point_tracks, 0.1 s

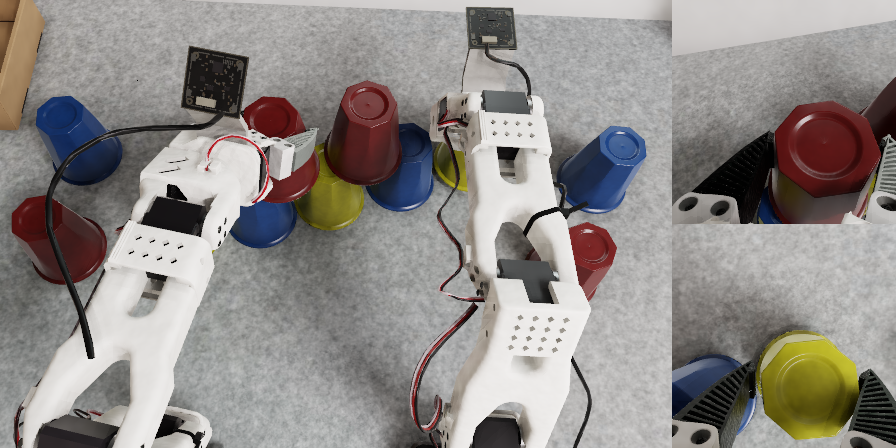R 127 -89 588, 0 -7 100, 100 4 0, 56. L -61 -80 494, 17 -53 83, 98 20 -8, 54. Camera 559, 2 -41 -91
0: (500.4, 119.6, 0.469)
1: (427.6, 130.6, 0.588)
2: (506.1, 133.7, 0.588)
10: (211.3, 198.4, 0.394)
11: (305.9, 134.2, 0.491)
12: (218.0, 117.5, 0.497)

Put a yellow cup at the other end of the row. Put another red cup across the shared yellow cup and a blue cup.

0: (496.8, 125.0, 0.474)
1: (419.0, 133.8, 0.593)
2: (509.6, 137.4, 0.594)
10: (215.7, 206.1, 0.402)
11: (315.6, 142.9, 0.498)
12: (213.9, 123.4, 0.505)
